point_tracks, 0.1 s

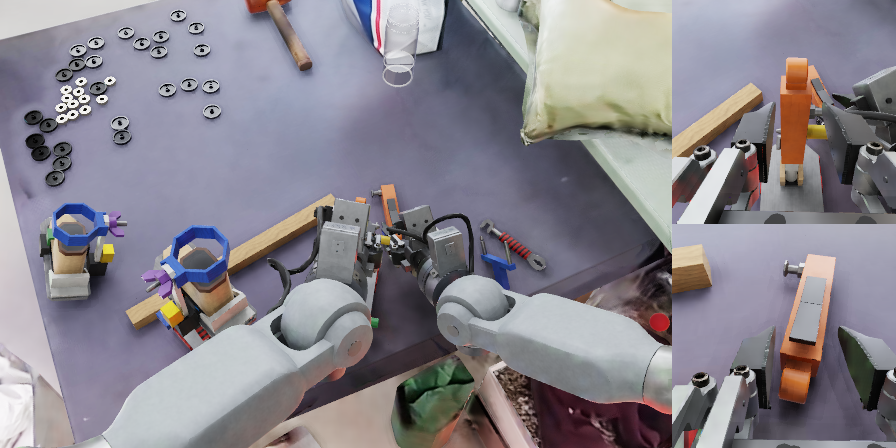R 103 -2 1209, -28 -41 87, 94 -28 17, 43. L 31 -1 1020, 15 -38 91, 98 16 -10, 33. Camera 1030, 0 -55 -84
0: (422.6, 253.9, 1.105)
1: (378.8, 228.0, 1.204)
2: (412.3, 217.9, 1.215)
10: (345.5, 258.6, 0.910)
11: (375.2, 226.4, 1.017)
12: (339.3, 220.5, 1.022)

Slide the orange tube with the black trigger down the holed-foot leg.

0: (420.9, 251.4, 1.112)
1: (377.4, 225.8, 1.210)
2: (410.8, 215.7, 1.221)
10: (345.6, 258.6, 0.910)
11: (375.4, 226.4, 1.017)
12: (339.5, 220.5, 1.022)
